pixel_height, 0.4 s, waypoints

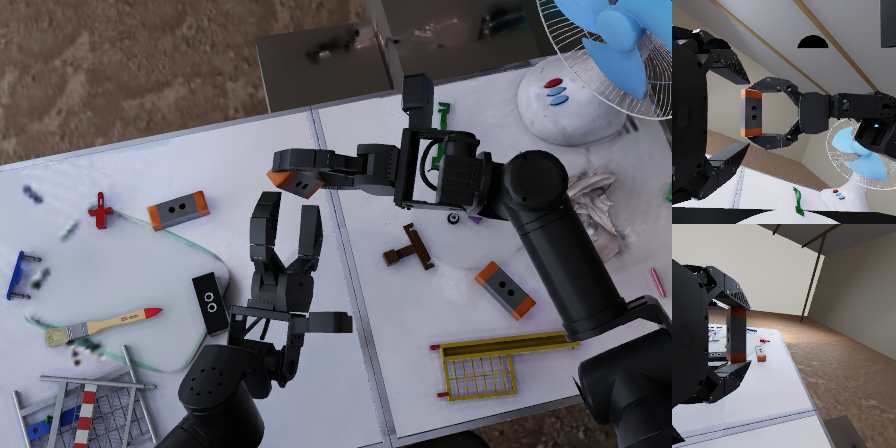R -70 918 407, -90 40 18, 43 89 16, 96. L -60 918 381, 10 -22 97, 42 89 16, 107. Camera 1112, 0 94 34, 100 0 0

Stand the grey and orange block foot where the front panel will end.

R287171194500500500459 L294182195500500500495
